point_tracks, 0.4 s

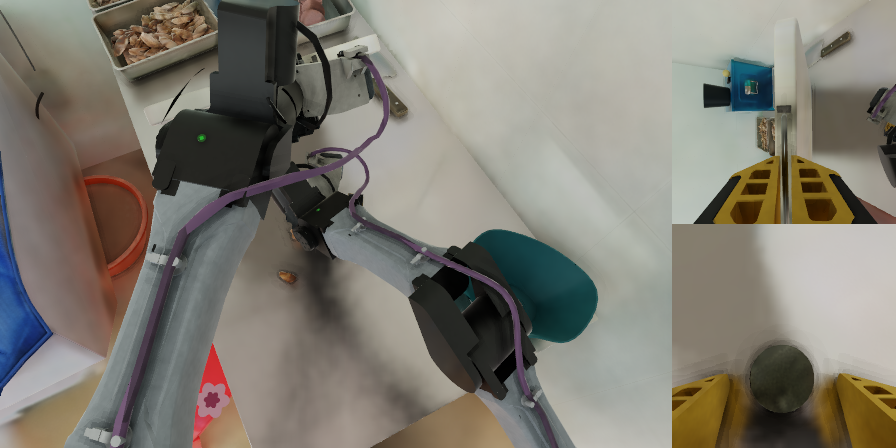R -16 -42 856, 11 -27 96, 99 9 -9, 81. L -56 -174 537, 7 -52 85, 24 83 50, 4. Camera 750, 0 -47 -88
0: (317.8, 217.6, 0.742)
1: (301.0, 199.2, 0.861)
2: (354.2, 203.9, 0.852)
10: (269.0, 107.8, 0.435)
11: (291.8, 86.6, 0.543)
12: (285.8, 66.3, 0.531)

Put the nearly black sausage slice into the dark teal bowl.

0: (318.2, 225.4, 0.762)
1: (300.7, 205.0, 0.880)
2: (353.1, 210.2, 0.872)
10: (268.4, 103.1, 0.430)
11: (291.1, 76.2, 0.534)
12: (286.0, 59.1, 0.523)
